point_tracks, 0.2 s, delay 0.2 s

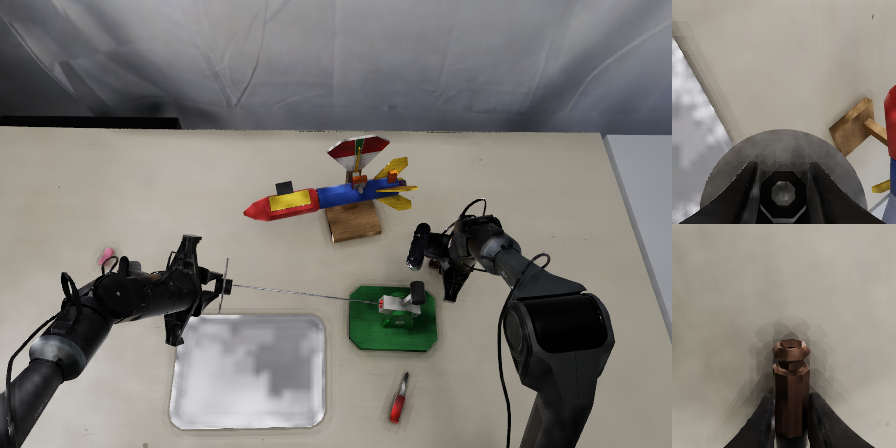R 221 82 1003, 1 30 95, 25 -93 29, 17. L -200 97 823, 38 0 92, 19 -98 -8, 23. Camera 926, 4 -48 -88
0: (463.3, 251.2, 0.889)
1: (447.6, 275.4, 0.998)
2: (451.1, 257.5, 1.008)
10: (157.9, 294.3, 0.712)
11: (212.9, 271.5, 0.821)
12: (208.3, 297.8, 0.825)

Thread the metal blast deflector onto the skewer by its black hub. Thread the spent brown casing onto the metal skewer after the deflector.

0: (463.3, 251.2, 0.889)
1: (448.4, 271.3, 1.000)
2: (450.3, 261.6, 1.006)
10: (170.8, 293.5, 0.719)
11: (221.3, 277.5, 0.830)
12: (219.3, 289.5, 0.831)
